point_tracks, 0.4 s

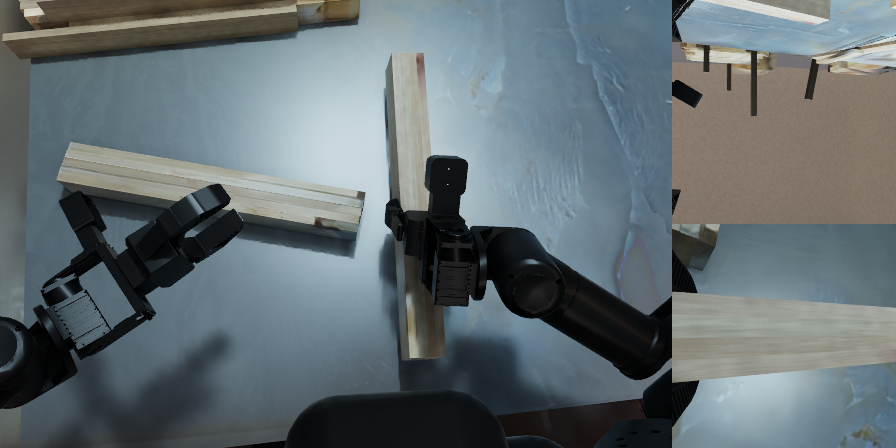R 126 -27 981, -10 -34 94, 99 0 10, 54. L -114 -31 749, 80 -58 16, -1 -27 -96, 94. Camera 1012, 0 -27 -96
0: (432.6, 233.7, 0.869)
1: (391.5, 207.1, 0.977)
2: (436.9, 207.2, 0.985)
10: (160.0, 255.7, 0.730)
11: (235.4, 182.9, 0.694)
12: (249.6, 212.0, 0.804)

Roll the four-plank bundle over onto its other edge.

0: (432.9, 235.5, 0.891)
1: (411.1, 209.4, 1.004)
2: (430.9, 209.2, 1.004)
10: (159.9, 255.8, 0.730)
11: (235.3, 183.0, 0.694)
12: (249.5, 212.0, 0.804)
